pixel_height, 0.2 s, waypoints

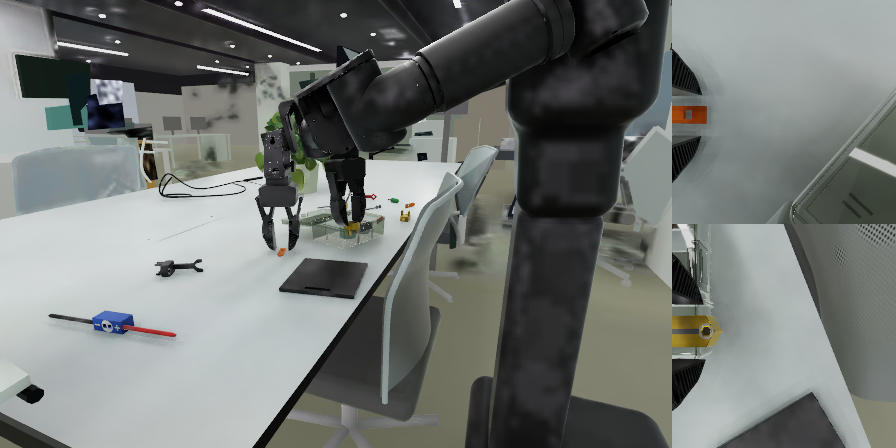R 31 230 834, 8 99 -8, -69 0 -72, 41. L -126 281 810, 0 100 0, 100 0 -3, 31. Camera 297, 0 28 96, 100 1 0

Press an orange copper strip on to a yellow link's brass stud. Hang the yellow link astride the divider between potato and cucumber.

R351221065500500500499 L282246013500500500499
